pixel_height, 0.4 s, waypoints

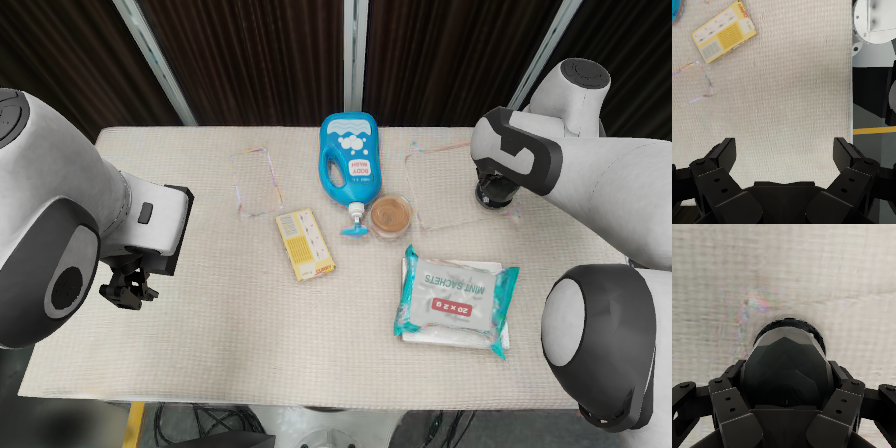R 346 832 437, -1 100 0, -100 -1 -7, 68. L -240 571 181, 0 100 3, -13 3 -99, 85. Camera 897, 0 93 38, 100 0 0

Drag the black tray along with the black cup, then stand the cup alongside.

R547180073500500499460
